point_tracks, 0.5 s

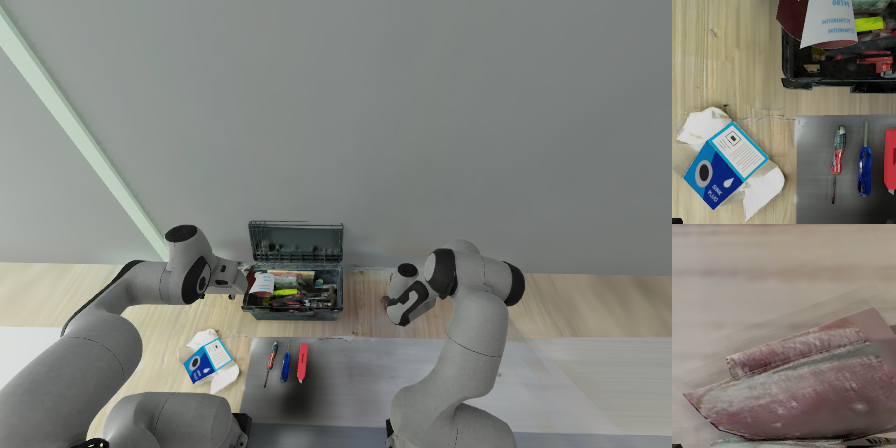R 251 353 1259, -1 67 74, 6 -74 67, 78. L -357 213 880, -1 69 73, 100 2 -1, 78. Camera 1204, 1 -66 -75
0: (399.6, 292.6, 1.170)
1: (395.5, 317.5, 1.226)
2: (393.9, 296.3, 1.291)
10: (203.9, 272.7, 0.793)
11: (232.9, 295.8, 0.880)
12: (200.4, 295.0, 0.881)

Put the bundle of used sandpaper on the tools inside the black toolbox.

0: (399.3, 292.5, 1.172)
1: (395.2, 316.7, 1.230)
2: (393.7, 296.8, 1.292)
